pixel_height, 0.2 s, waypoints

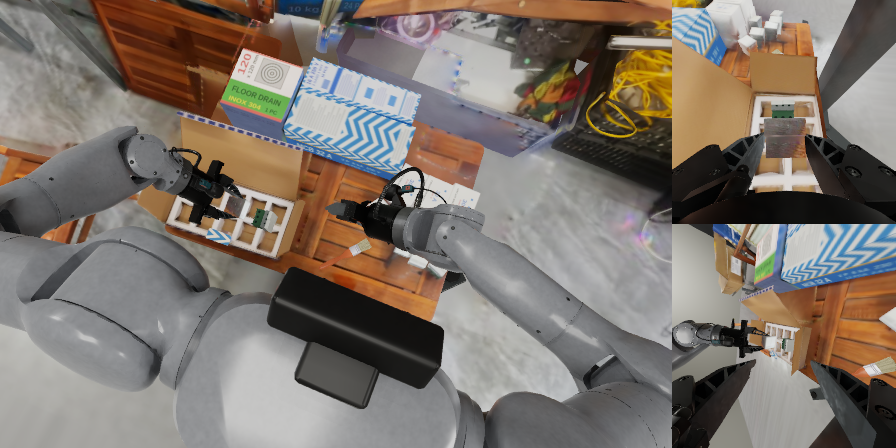R 15 801 190, -72 63 30, 64 77 -8, 68. L -225 913 231, 55 82 -16, -29 1 -96, 43. Camera 1021, 1 98 21, 100 -1 0

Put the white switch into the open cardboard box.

R341214220500500500501 L237209094500500500457
